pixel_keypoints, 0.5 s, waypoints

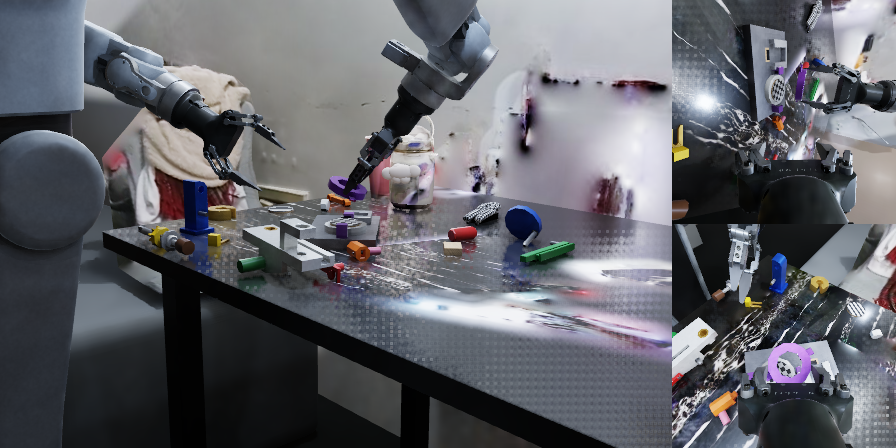R 27 -66 1262, -56 74 38, 28 -26 92, 66. L -107 -90 1206, 80 55 -24, 51 -83 -23, 77. Camera 304, 0 -98 -22

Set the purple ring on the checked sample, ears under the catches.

R538352504514457506516449478 L379360499451377499420456500
